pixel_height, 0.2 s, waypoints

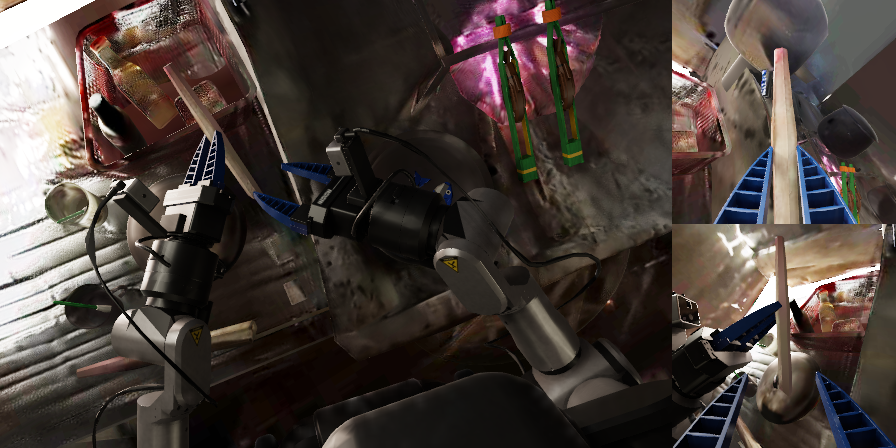R -84 789 222, -88 31 36, 47 50 73, 68. L -172 775 278, 18 3 98, 68 -73 -10, 23. Camera 1001, 0 98 20, 100 0 0

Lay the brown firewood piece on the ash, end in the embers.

R277184212500500500499 L213143227500499500477
